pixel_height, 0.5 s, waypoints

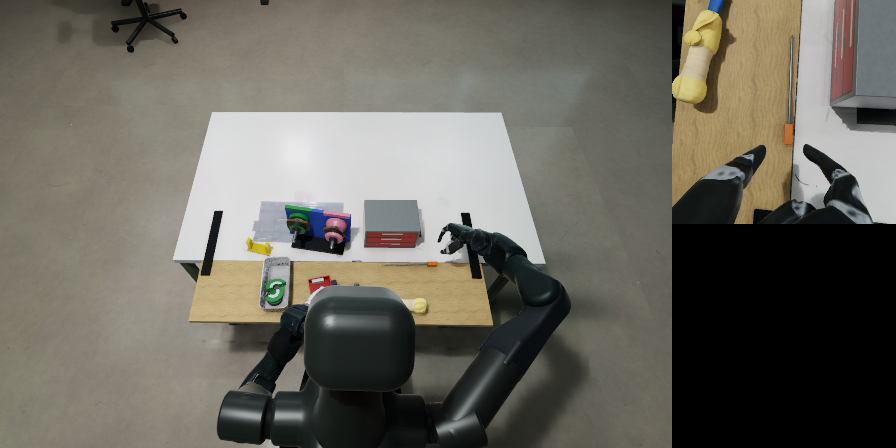R 323 1123 622, -38 92 -9, -4 8 100, 32, tips 8 89 174, 9 141 188, -5 90 119, -23 94 124, -42 95 121. L -3 1239 443, 27 95 -16, 47 2 88, 50, tips -14 103 166, -14 176 173, 1 110 113, 22 112 112, 38 116 113. Camera 1257, -1 85 53, 100 1 0

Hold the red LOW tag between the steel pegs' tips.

R441246135500500500497t500500500i500501500l500500500 L340314008499500500488t500500500i500497500l500500500
